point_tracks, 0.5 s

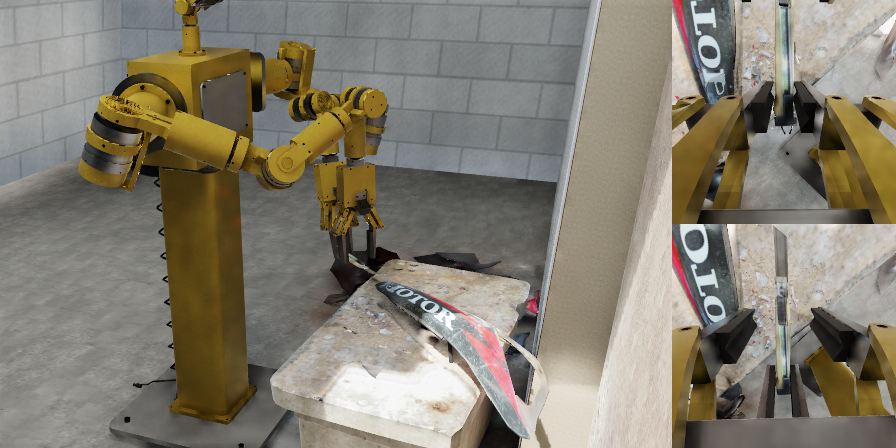R 53 79 1822, 4 96 27, -91 14 -40, 58. L 18 69 1902, 14 99 3, -91 14 -40, 21. Camera 886, 0 -94 -34
0: (356.7, 208.4, 1.790)
1: (372.5, 254.2, 1.838)
2: (343.4, 259.4, 1.807)
10: (336.7, 204.2, 1.899)
11: (335.8, 252.8, 1.894)
12: (350.6, 250.3, 1.911)

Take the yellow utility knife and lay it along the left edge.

0: (356.7, 195.2, 1.781)
1: (372.9, 241.4, 1.829)
2: (343.0, 246.6, 1.797)
10: (336.7, 204.2, 1.899)
11: (339.6, 252.2, 1.898)
12: (346.8, 250.9, 1.906)
